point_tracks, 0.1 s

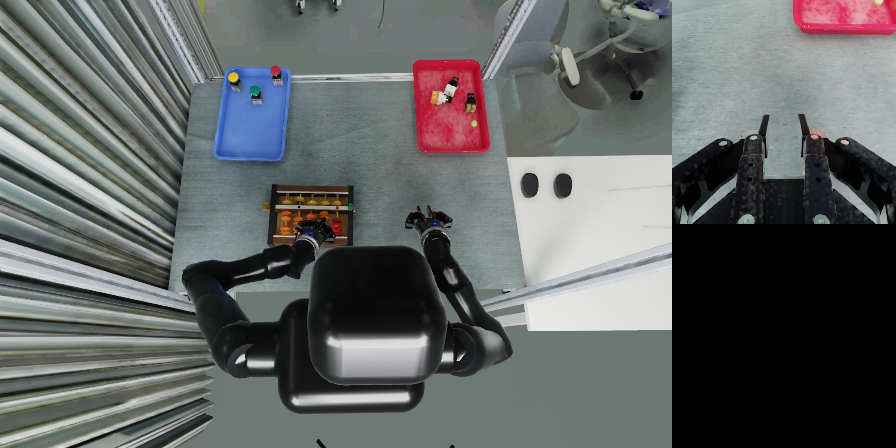R 268 -42 1190, 0 -51 86, 100 -2 -1, 29. L -40 -9 1250, 28 -45 85, -93 -36 11, 0. Camera 1247, -2 -30 -96
0: (431.5, 230.8, 1.087)
1: (415.4, 210.3, 1.191)
2: (431.4, 210.0, 1.190)
10: (311.1, 239.4, 1.149)
11: (320.7, 220.1, 1.251)
12: (326.4, 222.3, 1.249)

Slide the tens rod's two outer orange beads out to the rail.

0: (431.5, 230.8, 1.087)
1: (415.3, 210.3, 1.191)
2: (431.5, 210.1, 1.190)
10: (311.0, 244.7, 1.146)
11: (320.7, 225.3, 1.249)
12: (326.4, 227.5, 1.247)
